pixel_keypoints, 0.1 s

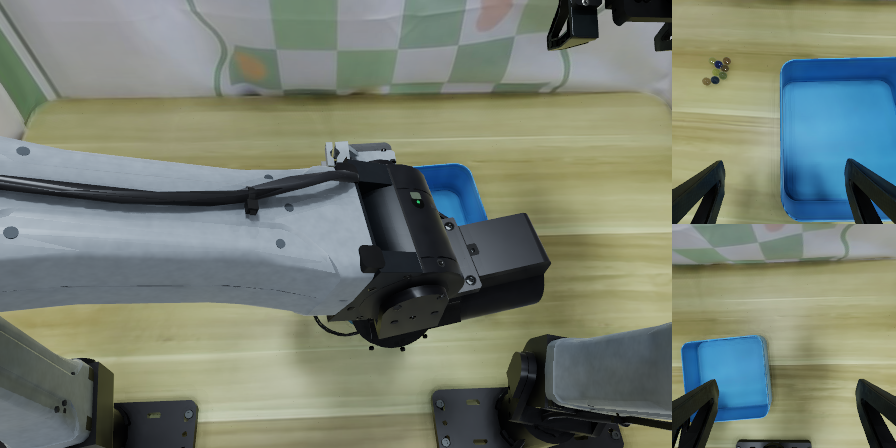R 244 -167 419, -6 10 99, 100 -1 6, 98. L 15 17 487, -12 -18 98, 99 -9 10, 84. Camera 557, 3 -52 -85

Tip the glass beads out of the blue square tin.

done
